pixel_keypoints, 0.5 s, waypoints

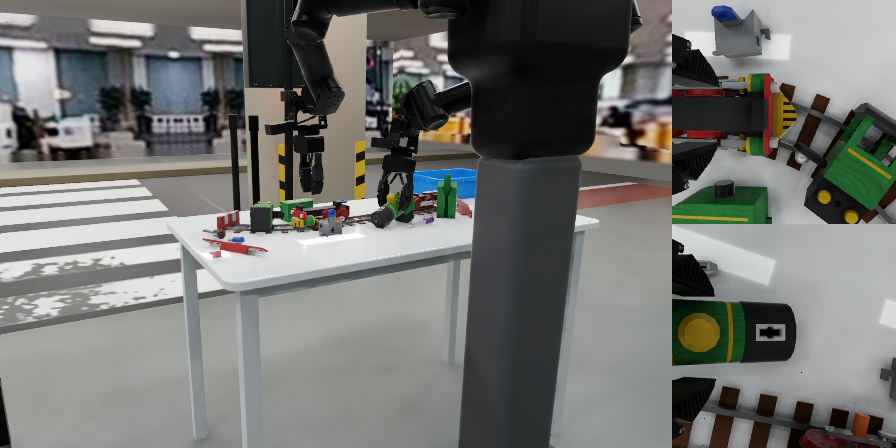R 164 -45 1470, -16 98 8, -71 -17 68, 67. L -74 -97 1419, 2 97 25, -54 -20 82, 45. Camera 344, 0 -97 -23

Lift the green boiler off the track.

R562421500568485497543478502 L473386500468447503481452498
